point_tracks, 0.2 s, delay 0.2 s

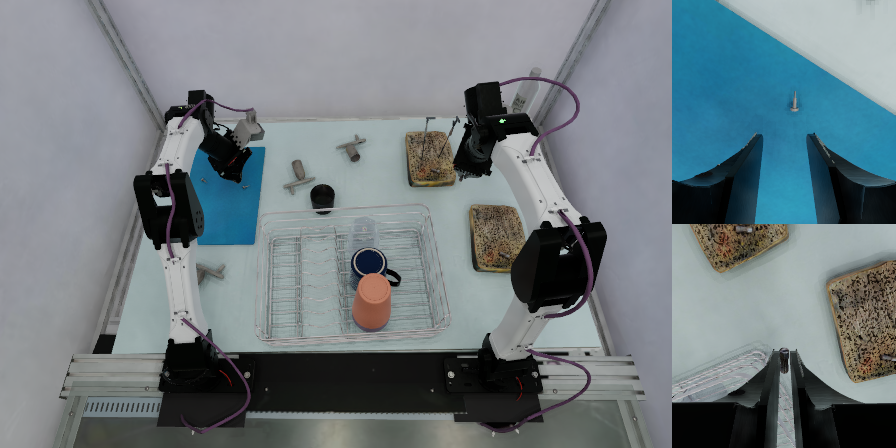R 292 -121 945, 15 0 99, 92 36 -13, 6. L -269 -138 1121, 42 25 87, 52 72 -46, 35. Camera 952, -3 -51 -86
0: (474.4, 163.2, 0.826)
1: (459.0, 168.6, 0.947)
2: (470.3, 172.5, 0.943)
10: (205.1, 155.0, 1.016)
11: (240.2, 179.6, 1.108)
12: (231.8, 166.1, 1.134)

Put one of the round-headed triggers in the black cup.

0: (442.6, 153.2, 0.783)
1: (416.8, 147.9, 0.896)
2: (425.7, 146.8, 0.899)
10: (205.0, 155.0, 1.016)
11: (240.1, 179.5, 1.109)
12: (231.8, 166.2, 1.133)
